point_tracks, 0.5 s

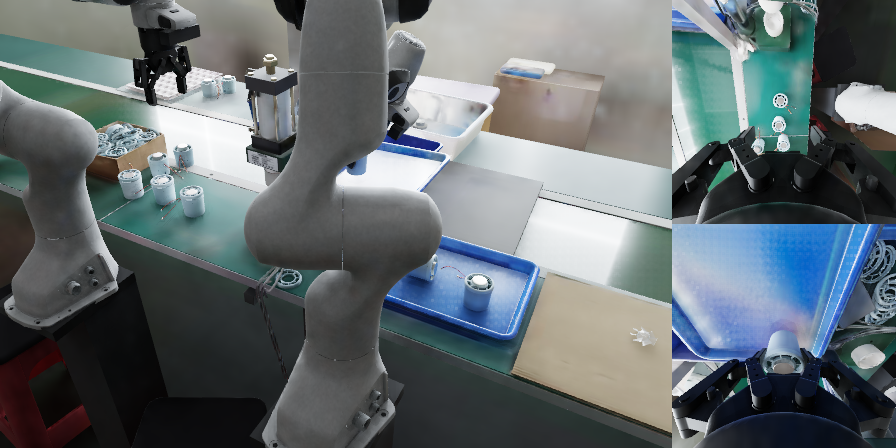R 51 -164 1343, -32 66 68, -48 50 -72, 52. L -376 -285 1213, -1 84 54, -49 47 -74, 85. Camera 744, -1 -82 -57
0: (374.3, 119.0, 1.262)
1: (363.0, 151.6, 1.369)
2: (349.7, 163.7, 1.317)
10: (158.7, 41.3, 1.149)
11: (150.3, 103.5, 1.174)
12: (184.0, 89.7, 1.252)

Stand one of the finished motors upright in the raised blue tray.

0: (374.9, 125.1, 1.266)
1: (360.0, 160.4, 1.359)
2: (354.0, 165.9, 1.336)
